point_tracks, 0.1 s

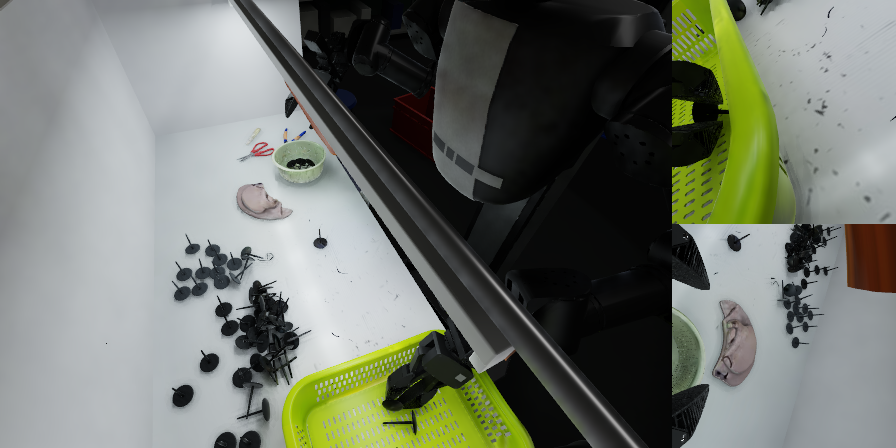R -114 -287 937, -52 85 2, -76 -47 45, 92. L 110 336 614, -58 72 38, 81 57 16, 16. Camera 700, 0 -68 -74
0: (318.3, 89.6, 0.935)
1: (310.7, 131.8, 0.912)
2: (283.5, 118.8, 0.963)
10: (437.7, 365.2, 0.569)
11: (401.2, 404.9, 0.617)
12: (386.2, 395.7, 0.611)

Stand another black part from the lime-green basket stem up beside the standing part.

10: (436.5, 365.1, 0.570)
11: (399.8, 404.6, 0.618)
12: (385.4, 395.7, 0.613)
